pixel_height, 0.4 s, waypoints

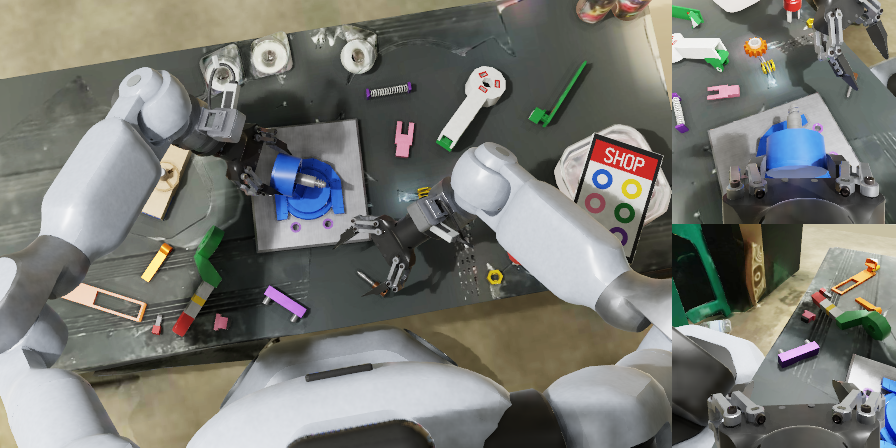R 22 1402 151, -67 64 -37, -51 -4 86, 89. L -85 1378 307, 55 82 -15, -25 -1 -97, 64. Camera 1500, 0 99 16, 100 0 0

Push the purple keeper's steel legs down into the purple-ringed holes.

R320275073503466493501 L282169124501499500458
